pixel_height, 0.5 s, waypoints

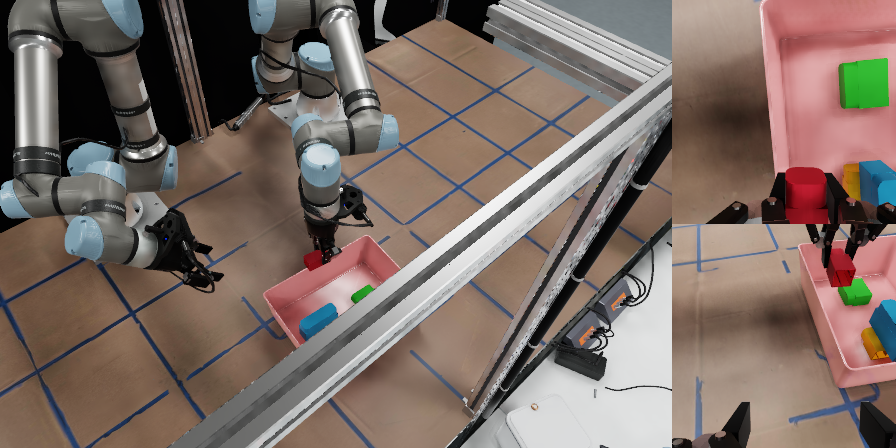R -263 987 693, 63 71 31, 44 0 -90, 78. L -18 1014 739, 1 100 1, 51 0 -86, 30. Camera 1172, 1 77 64, 100 -1 0

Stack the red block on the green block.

R206264196500500500509 L382282098501488498480
